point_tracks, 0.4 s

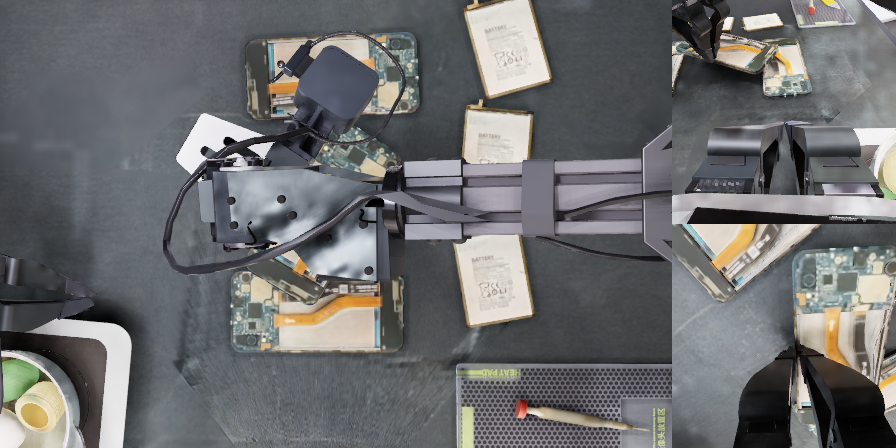R -40 -32 820, 9 -12 99, 85 53 -1, 1. L -207 58 785, 87 10 48, -10 99 -1, 0. Camera 865, -2 -2 -100
0: (266.4, 200.8, 0.701)
1: (277.9, 179.9, 0.820)
2: (299.3, 193.3, 0.820)
10: (-79.9, 286.1, 0.728)
11: (78.6, 308.2, 0.785)
12: (81.3, 283.6, 0.785)

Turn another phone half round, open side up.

0: (273.6, 175.2, 0.710)
1: (296.7, 161.6, 0.828)
2: (311.3, 179.8, 0.828)
10: (-79.9, 286.3, 0.728)
11: (78.7, 308.3, 0.785)
12: (81.4, 283.7, 0.785)
